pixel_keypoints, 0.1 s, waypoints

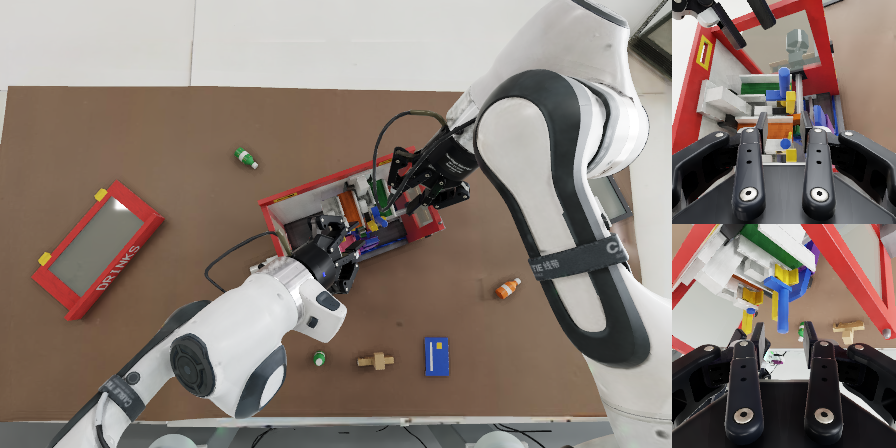R 111 -36 618, -41 48 77, 88 42 21, 35. L 32 19 644, 54 -38 75, 31 92 24, 33. Camera 890, 2 -14 -99

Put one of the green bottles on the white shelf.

R612401502553459502578478500 L474572494522543490514506492
